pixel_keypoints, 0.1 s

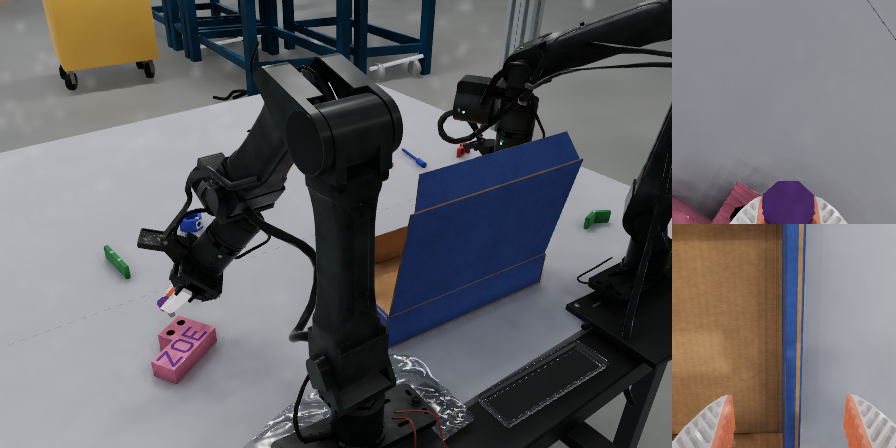R 291 -36 1062, 1 85 53, 85 -28 44, 45. L -244 113 899, -65 68 34, -12 -54 84, 18. Camera 625, 0 -86 -51

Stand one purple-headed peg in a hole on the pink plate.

R676375500651478499680462501 L398547492337609471334624483
